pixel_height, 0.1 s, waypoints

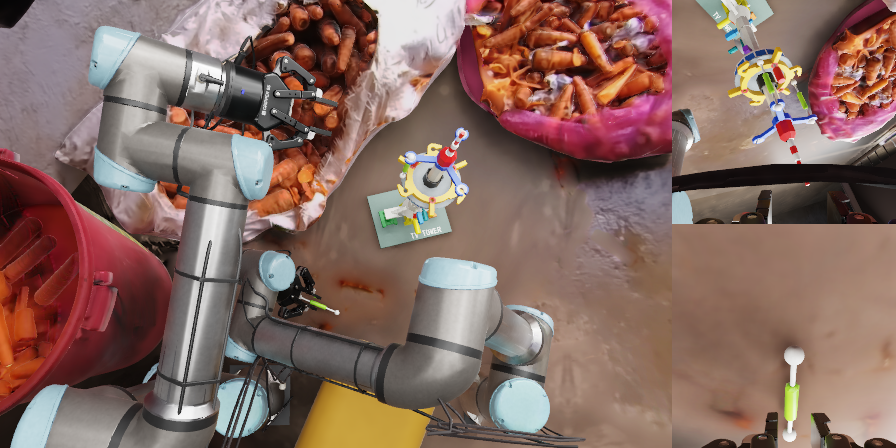R -56 1225 94, 60 77 -24, 38 -1 92, 25. L -15 671 333, 86 51 0, 20 -33 92, 41. Camera 1265, 0 97 24, 100 0 0

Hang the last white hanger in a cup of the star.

R320305020499500501501 L325118594501500500499
